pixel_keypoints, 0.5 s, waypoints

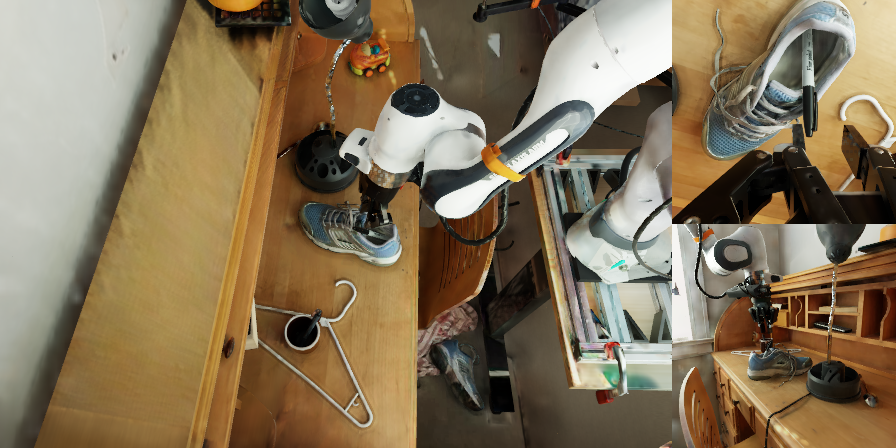R 65 -16 980, -15 48 86, 24 87 -44, 30. Camera 1052, -2 -44 -90

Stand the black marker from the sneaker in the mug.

R535465559521490554527524553
